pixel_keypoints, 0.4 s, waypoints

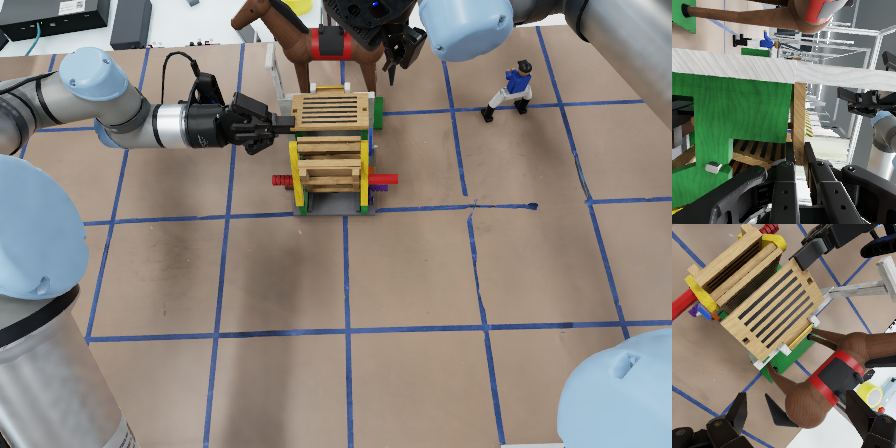R 47 -277 675, -17 14 98, -73 -68 -2, 87. L -81 -169 737, 100 0 -5, -4 -50 -87, 10. Camera 791, -5 -40 -91

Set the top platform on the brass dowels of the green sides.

R551161500555273500504200500 L385356502453350508454361497
